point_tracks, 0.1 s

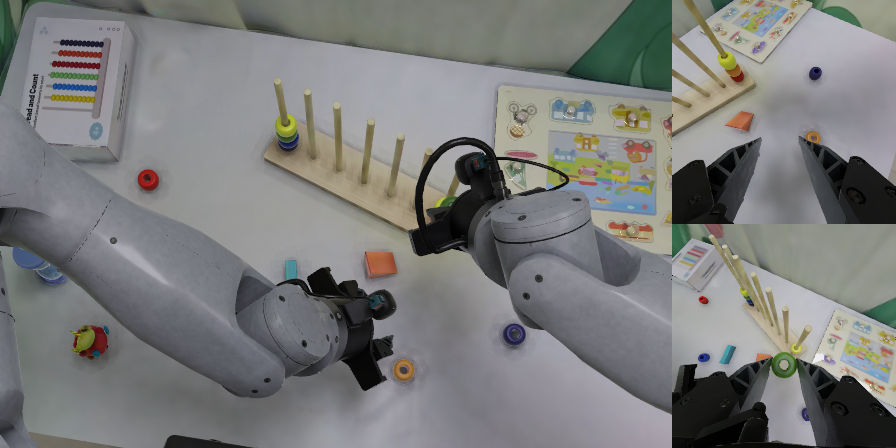R 127 -18 909, -16 -19 97, 95 -31 10, 28. L 47 119 1007, 45 1 89, 45 86 -24, 43. Camera 1092, 0 -28 -96
0: (491.3, 228.6, 0.793)
1: (433.0, 214.0, 0.907)
2: (473.9, 200.5, 0.912)
10: (329.7, 333.7, 0.900)
11: (387.6, 346.9, 0.999)
12: (363.1, 300.3, 1.015)

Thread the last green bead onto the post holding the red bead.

0: (495.6, 210.6, 0.777)
1: (449.8, 191.2, 0.892)
2: (467.6, 185.9, 0.894)
10: (342.3, 354.2, 0.910)
11: (398.3, 367.8, 1.009)
12: (374.8, 320.3, 1.025)
